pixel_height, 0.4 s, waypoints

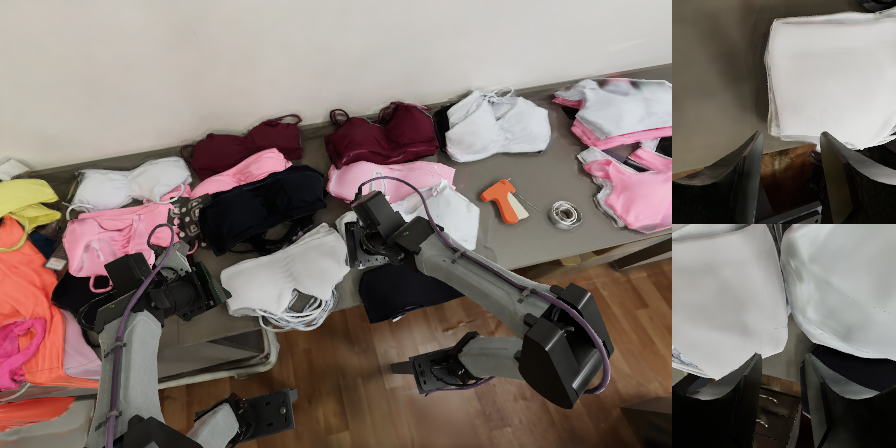R 46 713 244, -38 87 30, 92 32 25, 35. L -274 720 153, 24 85 48, 87 -40 27, 46. Camera 802, 0 90 43, 100 0 0

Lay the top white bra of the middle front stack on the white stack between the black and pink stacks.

R351259077505502504499 L220294064506498504501
